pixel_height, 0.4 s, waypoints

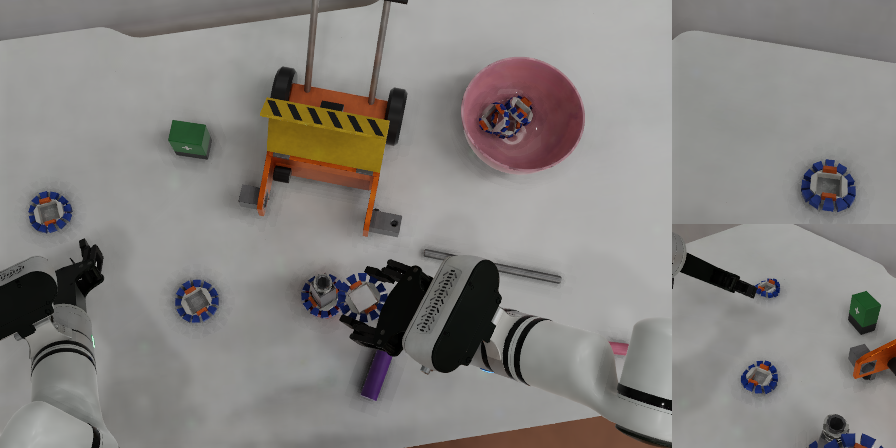R 33 829 136, -63 71 32, 46 0 89, 51. L -319 906 191, -31 71 63, 90 0 44, 58. Camera 975, 0 97 25, 100 0 0

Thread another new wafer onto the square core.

R368300145500500500459 L064249047500486500501
